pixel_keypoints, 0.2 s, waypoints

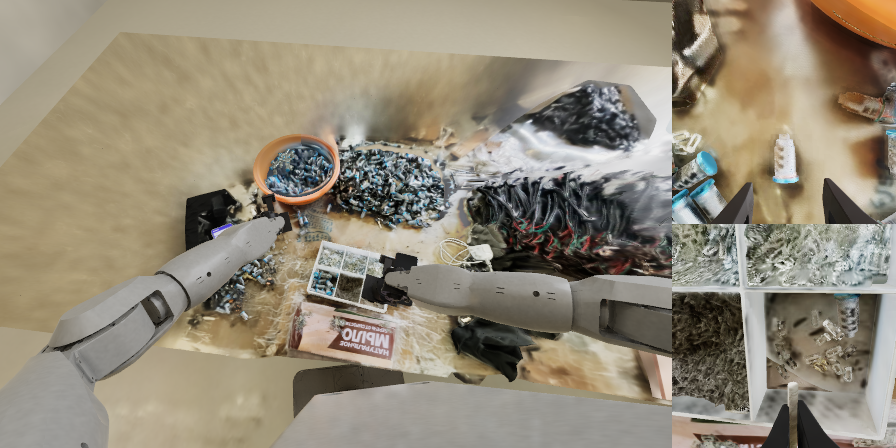R 115 216 849, -14 34 93, 95 30 3, 4. L -208 2 994, -8 0 100, 97 -24 8, 36. Base. Head -6 62. Camera 931, 0 -47 -88

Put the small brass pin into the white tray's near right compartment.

R546595516533601514537602514 L437502511451498510434505509 B500500500
